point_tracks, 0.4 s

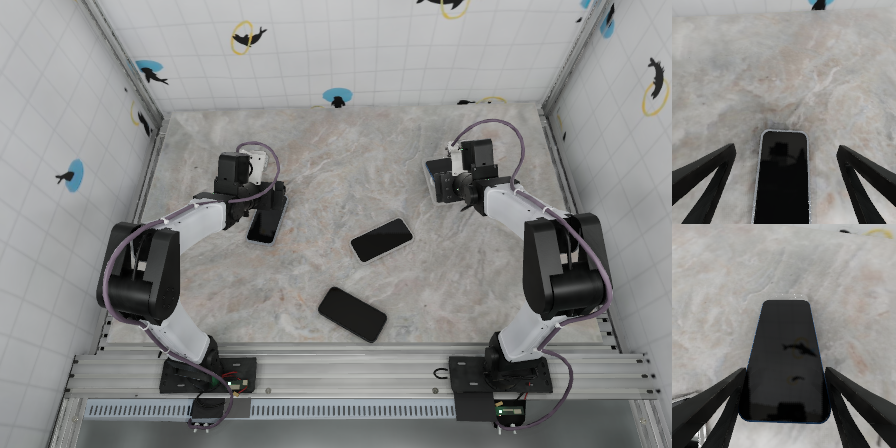R 280 -101 1030, -5 -17 98, 99 -17 2, 71. L -175 -88 1052, 23 -23 94, 97 12 -21, 92. Camera 951, -5 -49 -87
0: (469.7, 186.8, 0.912)
1: (433.5, 185.6, 1.029)
2: (470.6, 179.2, 1.031)
10: (243.9, 196.9, 0.939)
11: (286.7, 190.9, 1.040)
12: (244.2, 186.1, 1.064)

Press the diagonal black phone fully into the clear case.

0: (468.3, 180.9, 0.922)
1: (440.5, 175.9, 1.038)
2: (460.6, 172.8, 1.039)
10: (243.9, 196.8, 0.939)
11: (286.9, 190.9, 1.040)
12: (244.0, 186.1, 1.064)
